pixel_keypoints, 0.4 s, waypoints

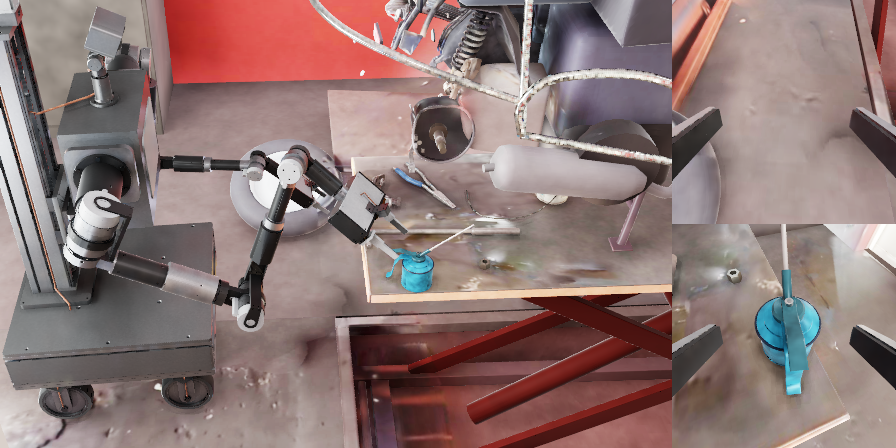R 137 38 1866, 75 63 20, -31 60 -74, 82. L -40 -72 2812, 71 48 51, 13 63 -77, 82. Base. Camera 1297, 0 -78 -62

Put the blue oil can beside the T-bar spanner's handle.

R534500511579529511566573509 L462441500 B500500500
